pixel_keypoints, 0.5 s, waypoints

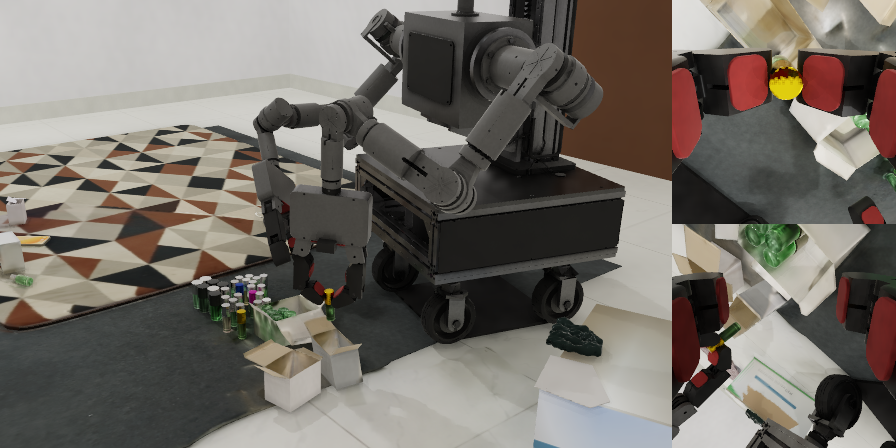R -113 108 1973, 22 88 -43, 41 31 85, 106. L -16 188 1756, -2 90 43, -96 -15 26, 2. Camera 947, 0 -94 -34

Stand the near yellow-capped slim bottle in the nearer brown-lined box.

R449502500447552500467571501 L495556498492624497498625498
